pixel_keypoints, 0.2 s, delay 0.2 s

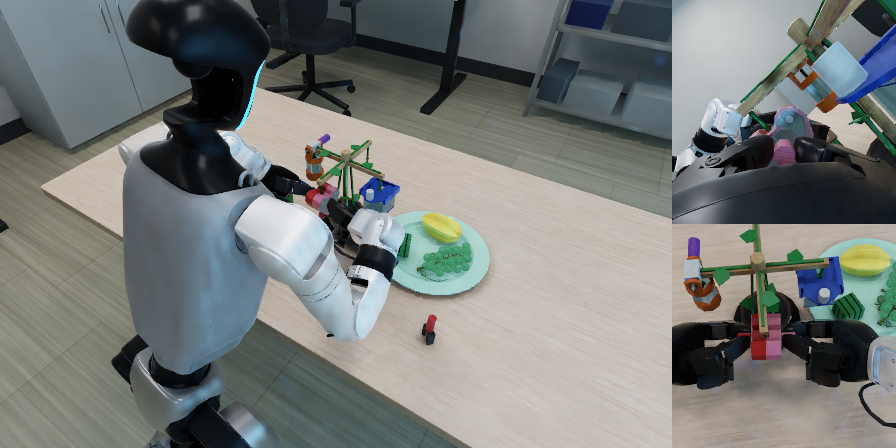R -7 -37 857, -62 -65 45, 48 14 87, 13, tips -33 75 131, -33 95 124, -59 42 53. L -49 -61 883, 84 22 -49, 46 16 87, 13, tips 23 74 117, 24 95 119, 54 44 49. Camera 694, 0 -73 -68

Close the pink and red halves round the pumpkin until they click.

R534531501494470506498473493t500500500i500500500 L433442498484462507469452485t501495501i502505501
